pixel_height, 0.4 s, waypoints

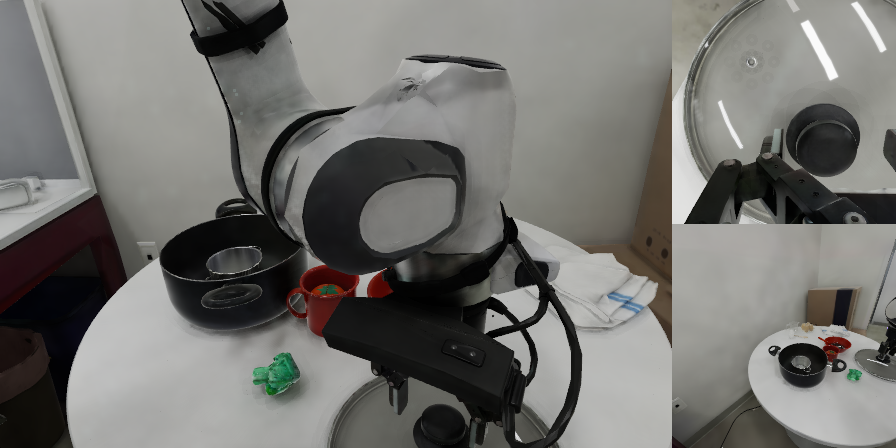R 78 369 314, -1 100 -1, -83 0 55, 70. Camera 429, -3 42 91, 100 6 0

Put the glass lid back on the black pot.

R442422051501500499500
